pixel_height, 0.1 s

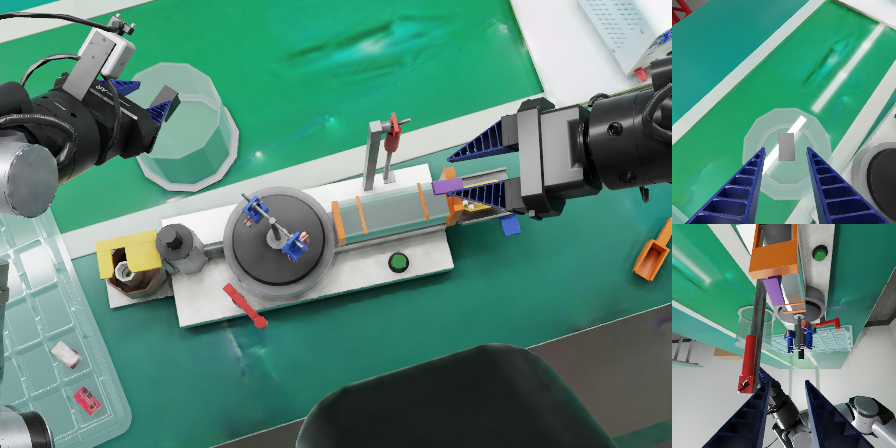R 132 860 253, -75 66 1, 1 3 -100, 36. L -220 919 370, 38 71 59, 84 0 -54, 43. Camera 1119, 0 97 23, 100 0 0

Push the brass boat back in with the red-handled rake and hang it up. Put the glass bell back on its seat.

R436141251496500521501 L151096198499499500499
